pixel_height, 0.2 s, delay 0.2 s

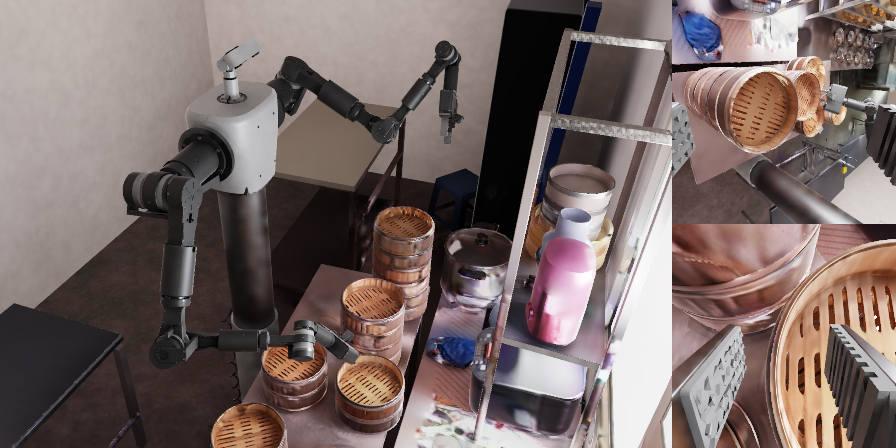R 44 1367 1292, 47 79 40, 66 -1 -75, 37. L 379 903 1860, -11 74 -67, -31 -66 -68, 80. Camera 1540, 0 56 83, 100 0 0

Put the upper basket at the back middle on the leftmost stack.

R350363124501500501498 L446136638500501499500
